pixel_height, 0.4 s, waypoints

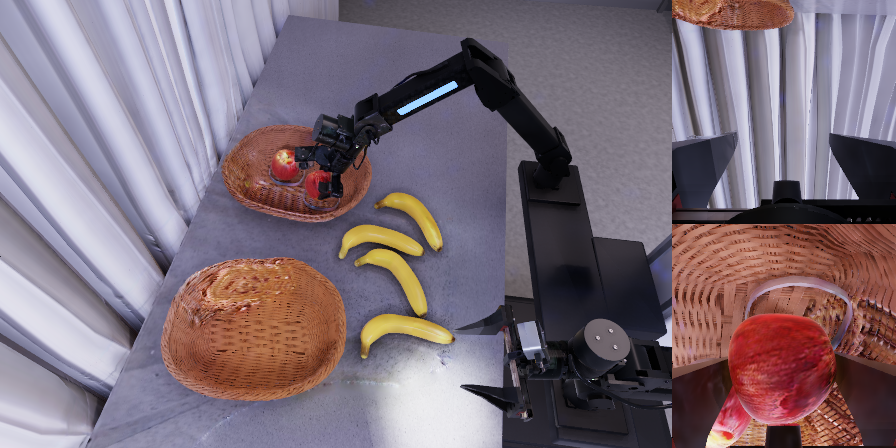R -34 910 729, -43 90 1, -1 0 -100, 68. L 199 712 232, -100 2 2, -2 -2 -100, 84. Camera 958, 0 83 56, 100 0 0

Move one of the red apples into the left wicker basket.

R321172105500498500460
